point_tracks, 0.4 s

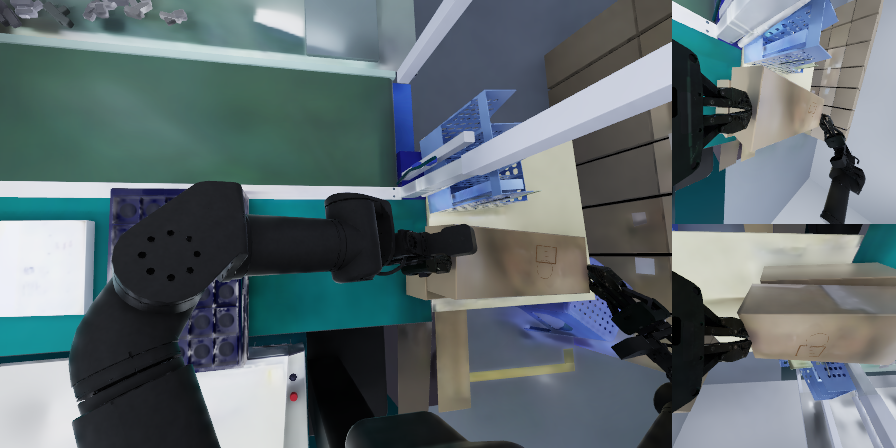R 645 112 765, -29 -70 66, 16 -71 -69, 0. L 258 86 697, 68 18 71, 4 96 -28, 0. Camera 875, 19 -10 -98
0: (631.4, 308.8, 0.687)
1: (584.6, 269.9, 0.772)
2: (590.4, 265.1, 0.758)
10: (422.2, 255.2, 0.611)
11: (447.3, 264.9, 0.694)
12: (446.1, 256.4, 0.699)

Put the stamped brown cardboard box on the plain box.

0: (655.6, 311.6, 0.659)
1: (602.9, 271.2, 0.742)
2: (609.1, 266.3, 0.729)
10: (414.8, 255.4, 0.586)
11: (443.2, 266.4, 0.666)
12: (441.9, 257.6, 0.672)
